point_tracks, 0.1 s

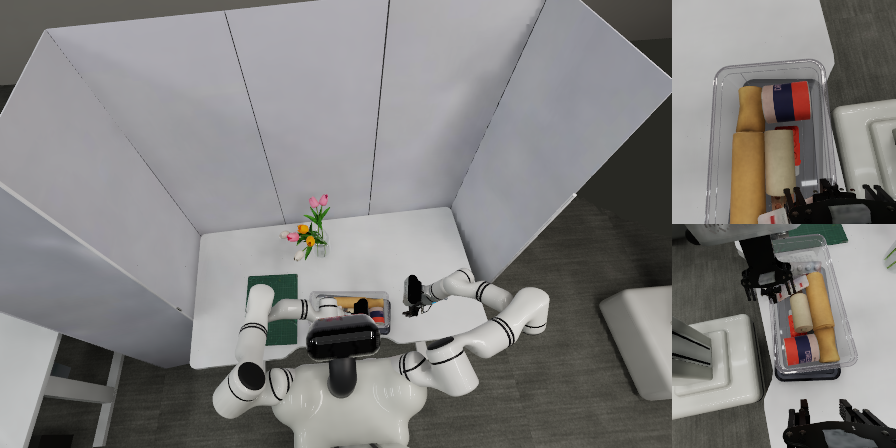R 262 307 1318, -31 44 84, 12 -86 49, 41. L 52 392 1372, 24 40 88, -1 91 -41, 2. Camera 1469, -2 -50 -86
0: (423.5, 298.5, 1.217)
1: (406.5, 315.1, 1.303)
2: (406.8, 299.0, 1.333)
10: (342.5, 320.7, 1.265)
11: (349.5, 328.6, 1.367)
12: (349.5, 322.7, 1.376)

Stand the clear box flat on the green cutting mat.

0: (423.4, 298.4, 1.216)
1: (406.4, 314.9, 1.303)
2: (406.8, 299.0, 1.333)
10: (335.1, 319.0, 1.270)
11: (342.2, 325.8, 1.374)
12: (341.4, 320.6, 1.382)
